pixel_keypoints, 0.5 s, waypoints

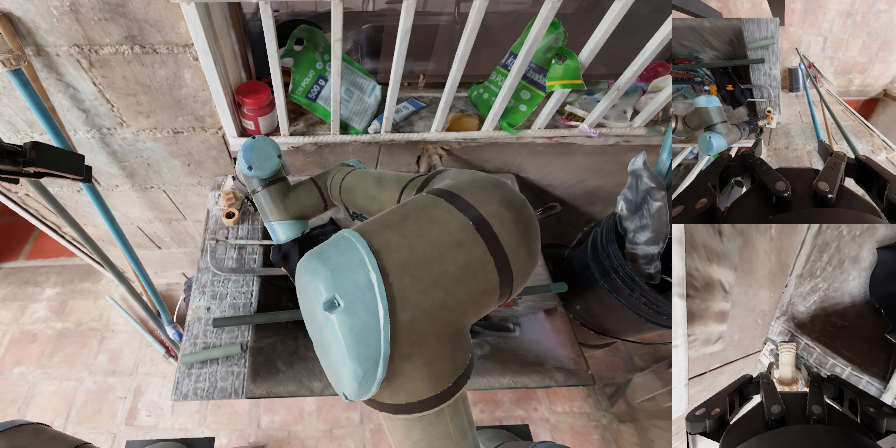R -238 -87 878, -34 10 93, 38 92 4, 48. L -367 -62 436, -2 6 100, -100 2 -2, 88. Camera 757, 1 -53 -85

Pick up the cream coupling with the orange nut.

R413439531404433527415472527
